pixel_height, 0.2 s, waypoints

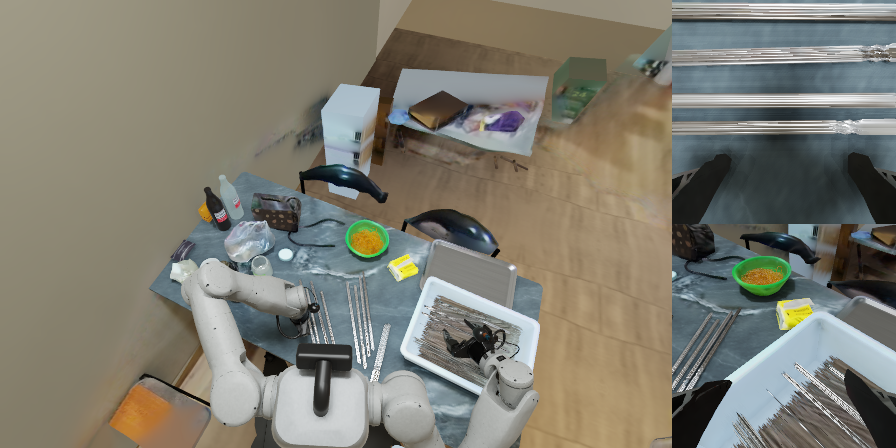R 384 1095 349, -28 58 76, 95 3 32, 82. L -126 1347 443, 8 100 3, 26 0 -97, 82. Camera 1370, 0 83 56, 100 0 0

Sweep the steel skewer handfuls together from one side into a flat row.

L304323022500500499500
